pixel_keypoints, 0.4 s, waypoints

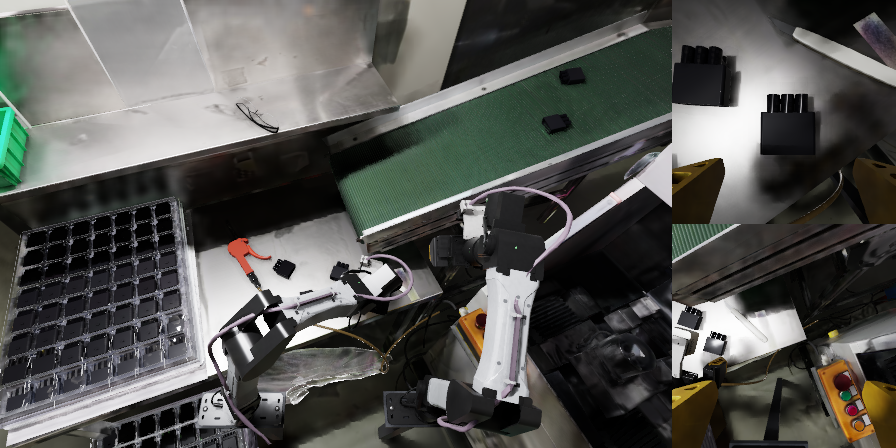R 279 62 777, -1 8 100, 100 -1 1, 94. L 78 196 975, 9 12 99, 96 24 -12, 84. Camera 983, 2 -57 -82

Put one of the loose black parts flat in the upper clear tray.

L528609550544610545512597543
